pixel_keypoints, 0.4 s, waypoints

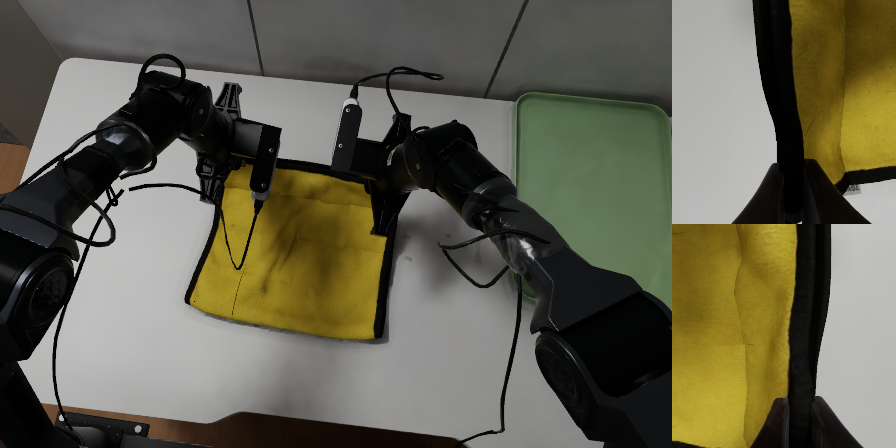R 53 -61 816, -25 6 97, 20 -97 11, 10. L -142 -97 829, 13 15 98, -18 98 -12, 9. Camera 867, 0 -35 -94

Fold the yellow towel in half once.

R570415481538442485541421483 L370356478399401483402381481
